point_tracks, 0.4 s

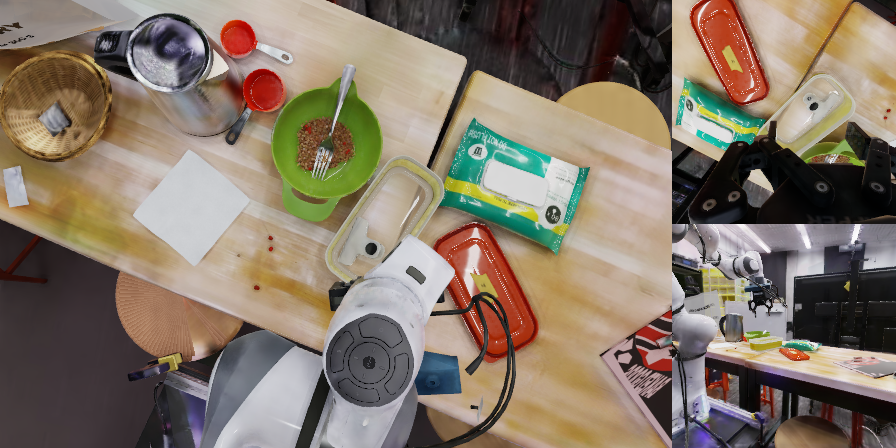R 75 80 768, 14 -8 99, -98 10 15, 76. Camera 991, 0 -4 -100
0: (384.6, 300.4, 0.650)
1: (424.2, 278.7, 0.761)
2: (355.4, 284.3, 0.775)

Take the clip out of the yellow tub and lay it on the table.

0: (383.4, 257.8, 0.734)
1: (397.1, 232.6, 0.853)
2: (360.6, 270.1, 0.856)
